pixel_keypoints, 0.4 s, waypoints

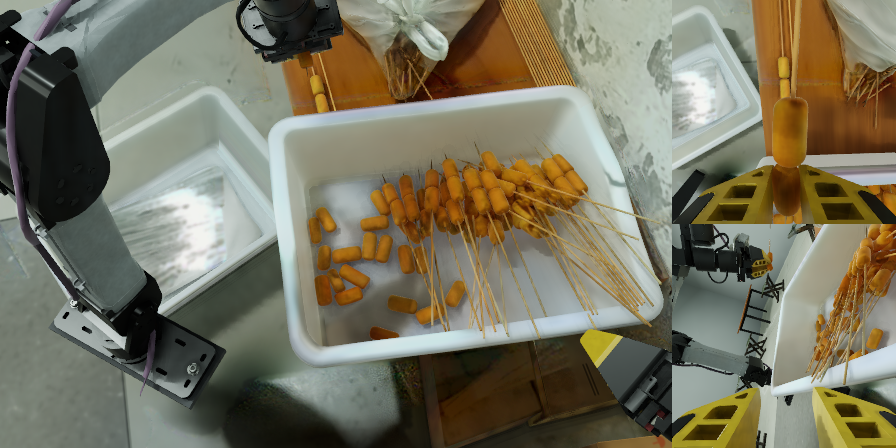R 247 114 619, -68 -57 46, 39 25 89, 31. L -40 -209 774, 10 13 99, 97 -24 -7, 14. Camera 802, 0 -43 -90

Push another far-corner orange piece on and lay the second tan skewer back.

R868814500757676497758682503 L445165497472229499447237497
